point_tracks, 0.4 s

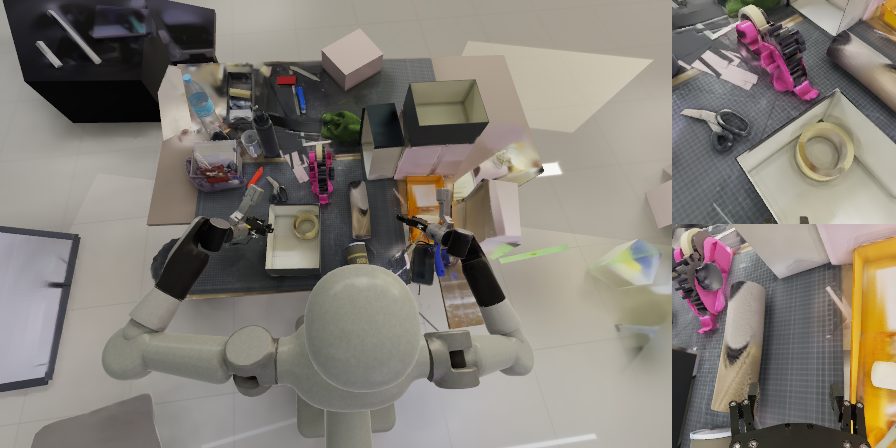R 268 -23 1148, -42 -33 84, 88 8 47, 69. L -255 0 1100, 35 -13 93, 82 52 -24, 25. Camera 1199, 1 -37 -93
0: (429.1, 228.8, 1.047)
1: (398.1, 216.7, 1.127)
2: (416.3, 218.8, 1.169)
10: (244.4, 228.9, 0.989)
11: (270.1, 227.3, 1.095)
12: (260.5, 220.8, 1.106)

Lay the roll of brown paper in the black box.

0: (404.9, 214.9, 1.066)
1: (375.5, 208.1, 1.151)
2: (394.4, 210.9, 1.192)
10: (206.4, 241.3, 0.937)
11: (240.2, 241.7, 1.035)
12: (233.1, 231.8, 1.048)
